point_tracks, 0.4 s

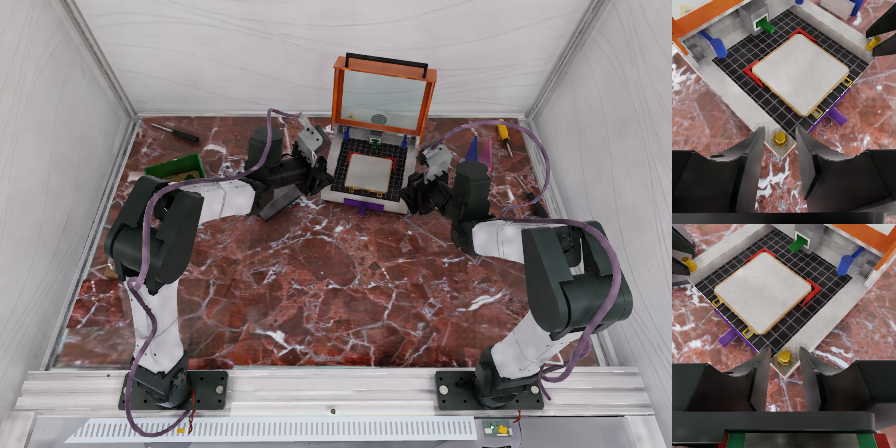R 166 -82 929, -52 -50 69, 83 -47 29, 31. L -21 -119 943, 78 -27 56, 55 72 -42, 31. Camera 857, 1 -51 -86
0: (445.2, 213.3, 0.846)
1: (399.5, 193.3, 0.922)
2: (416.7, 183.4, 0.937)
10: (282.8, 183.9, 0.875)
11: (332.7, 180.5, 0.932)
12: (321.1, 166.0, 0.953)

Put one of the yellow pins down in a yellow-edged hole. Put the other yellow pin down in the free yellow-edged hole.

0: (445.5, 212.9, 0.845)
1: (399.8, 192.6, 0.920)
2: (416.8, 182.8, 0.934)
10: (282.5, 183.8, 0.875)
11: (332.2, 180.1, 0.932)
12: (320.8, 165.9, 0.953)
